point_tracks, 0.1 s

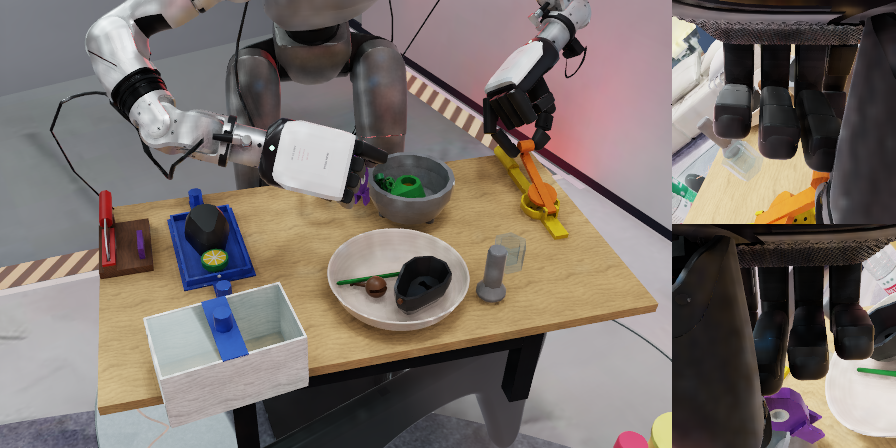R 28 -84 1008, 38 -2 93, 92 13 -37, 16, tips 5 101 211, -9 160 199, -14 78 131, -32 79 122, -51 87 115. L 305 -121 1172, 18 86 48, 91 -33 24, 22, tips -57 -97 195, -70 -165 185, -50 -79 119, -66 -78 108, -83 -83 96. Camera 874, 0 -79 -62
0: (322.3, 157.7, 0.897)
1: (344.4, 162.0, 1.015)
2: (368.8, 164.5, 1.001)
3: (0.005, 0.101, 0.211)
4: (-0.009, 0.160, 0.199)
5: (-0.014, 0.078, 0.131)
6: (-0.032, 0.079, 0.122)
7: (-0.051, 0.087, 0.115)
10: (521.8, 76.4, 1.115)
11: (537.6, 144.2, 1.177)
12: (515.0, 152.1, 1.167)
13: (-0.057, -0.097, 0.195)
14: (-0.070, -0.165, 0.185)
15: (-0.050, -0.079, 0.119)
16: (-0.066, -0.078, 0.108)
17: (-0.083, -0.083, 0.096)

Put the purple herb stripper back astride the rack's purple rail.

0: (294.7, 172.4, 0.875)
1: (342.4, 175.3, 0.981)
2: (354.8, 177.6, 0.970)
10: (527.8, 65.0, 1.089)
11: (542.4, 139.2, 1.137)
12: (531.7, 143.1, 1.131)
